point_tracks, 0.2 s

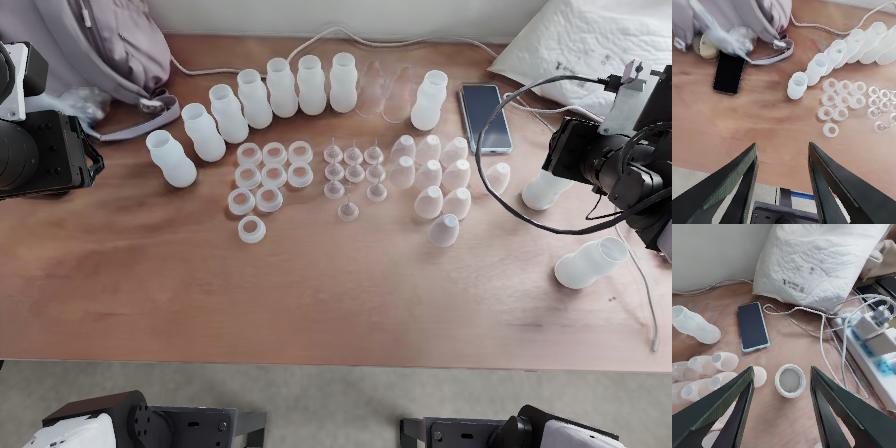R 331 -109 512, 20 -39 90, 96 26 -11, 58. L -289 -64 404, -9 -7 99, 98 -16 7, 52. Camera 564, -1 -43 -90
0: (620.4, 166.7, 0.405)
1: (549.2, 137.5, 0.517)
2: (608.3, 151.0, 0.508)
10: (-30.9, 151.2, 0.285)
11: (102.3, 159.9, 0.407)
12: (32.7, 169.8, 0.402)

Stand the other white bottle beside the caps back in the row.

0: (623.7, 169.7, 0.409)
1: (554.1, 141.5, 0.522)
2: (613.4, 155.8, 0.512)
10: (-30.7, 151.1, 0.285)
11: (102.7, 159.8, 0.407)
12: (32.4, 169.7, 0.402)
